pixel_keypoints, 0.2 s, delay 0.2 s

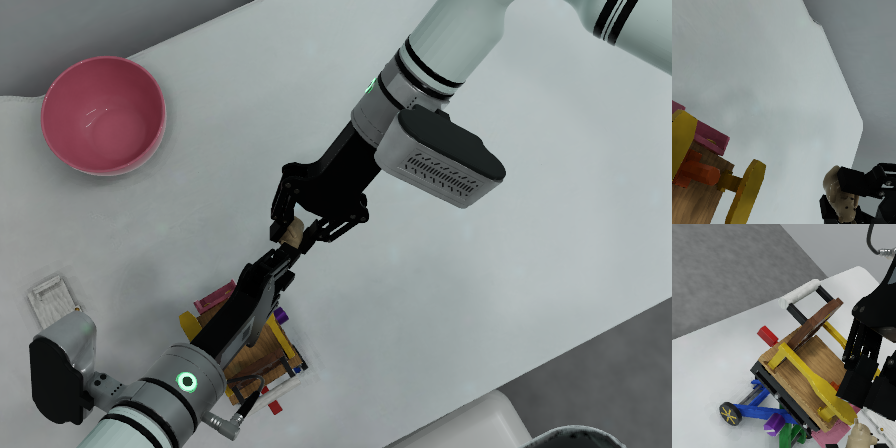R -40 8 759, -55 63 55, -84 -37 -41, 24. L -48 40 726, 44 -54 72, 22 -72 -66, 23. Camera 949, 0 -23 -97

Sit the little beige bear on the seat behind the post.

R529384500468519494449508507 L383677518458529516450576515
